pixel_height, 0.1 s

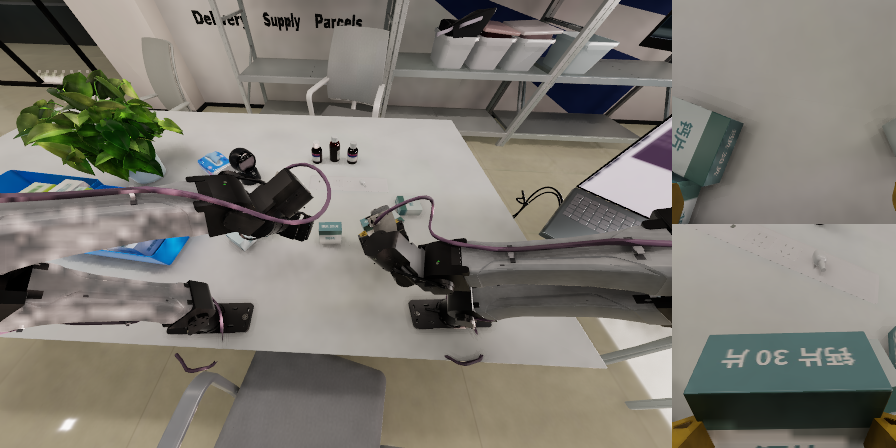R 122 443 294, -14 45 88, 92 -26 28, 63. L -128 409 308, 2 78 63, 95 18 -25, 94. Camera 547, 1 82 58, 100 -1 0

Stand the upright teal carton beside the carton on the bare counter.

R368228109520522528492 L262217153455517515501
